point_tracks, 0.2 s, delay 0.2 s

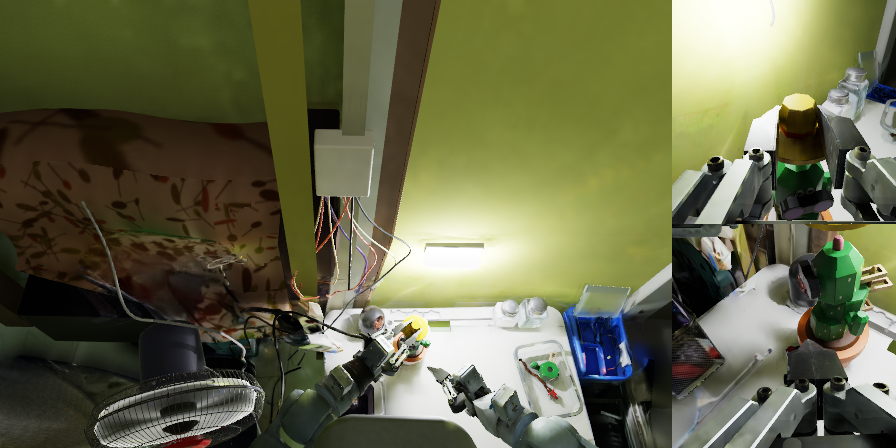R 201 310 1167, -56 -24 79, 74 -58 34, 0. L 165 217 1150, 75 -48 46, 66 66 -38, 24. Camera 1300, 0 -49 -87
0: (472.9, 397.1, 1.072)
1: (427.2, 372.5, 1.163)
2: (433.6, 366.2, 1.170)
10: (373.8, 361.2, 1.095)
11: (422.1, 334.8, 1.141)
12: (407.2, 319.5, 1.158)

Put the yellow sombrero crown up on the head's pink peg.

10: (374.0, 362.0, 1.103)
11: (418.0, 331.7, 1.154)
12: (411.3, 324.8, 1.161)
